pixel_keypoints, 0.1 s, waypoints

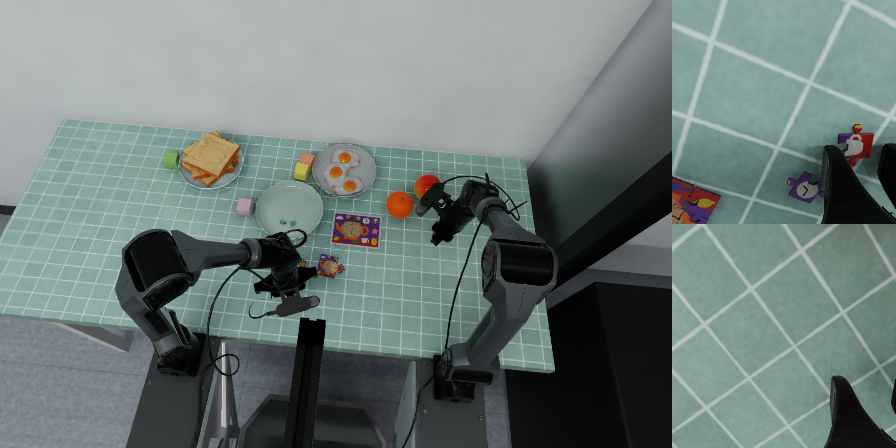R 269 21 1056, -12 37 92, 66 -66 36, 29. L -115 162 998, -2 47 88, -95 25 -16, 24. Camera 979, 2 -46 -89

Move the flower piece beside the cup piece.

R622485500597523499610501501 L448567477442599479463591480
